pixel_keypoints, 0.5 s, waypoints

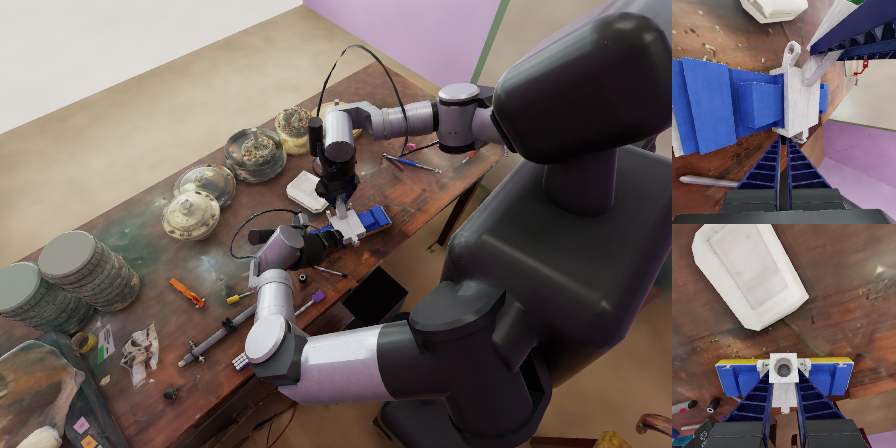R 8 -57 1029, -3 49 87, 91 -35 23, 28. L 19 60 992, 52 -6 85, 65 -63 -44, 11. Camera 910, 0 -53 -85

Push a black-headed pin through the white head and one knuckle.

R504435500499474503506470497 L482536501510522498500535504
